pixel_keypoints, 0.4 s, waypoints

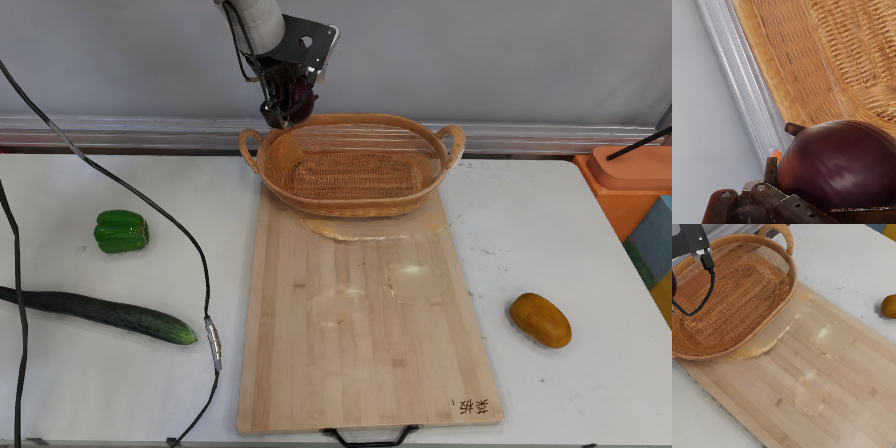R -74 -224 821, 16 24 96, -31 93 -18, 85. Camera 629, 1 -67 -74

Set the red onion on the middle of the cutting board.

R456352389496385386473430403
